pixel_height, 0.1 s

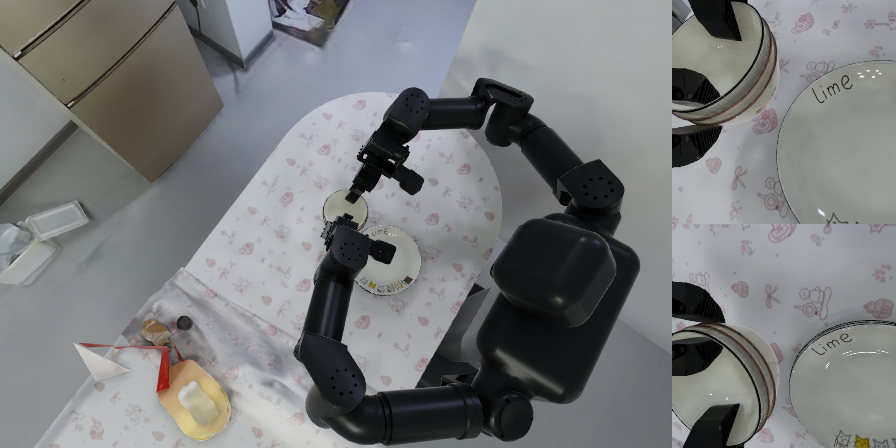R 42 1161 432, -35 92 -17, -37 -30 -88, 14. L -1 1162 334, -12 93 36, -38 29 -88, 16. Camera 1278, 0 96 29, 100 0 0

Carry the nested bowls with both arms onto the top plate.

R359202119501501501486 L344237119501500501484
